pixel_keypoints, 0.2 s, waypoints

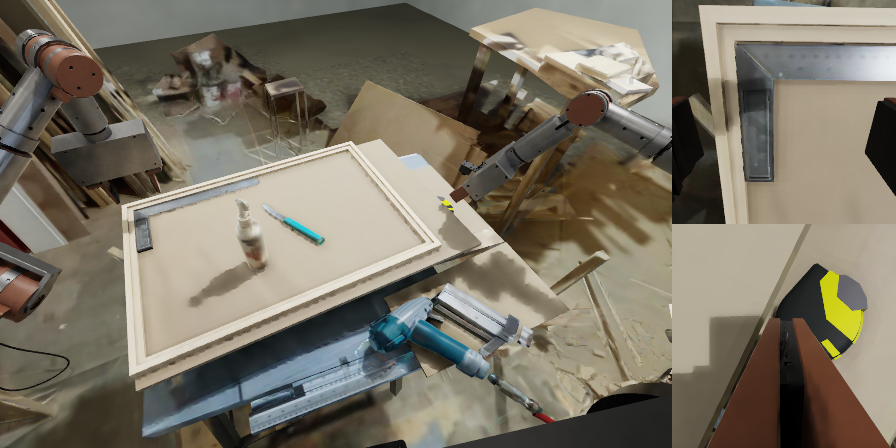R 289 -68 759, -49 45 75, 60 -45 66, 0. L -420 -71 672, -6 58 81, 90 -32 30, 71. Base. Head -11 49. Camera 632, 0 -66 -75

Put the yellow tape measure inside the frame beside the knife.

R669420513621466502623461504 L272383500327439501276460499 B500500500
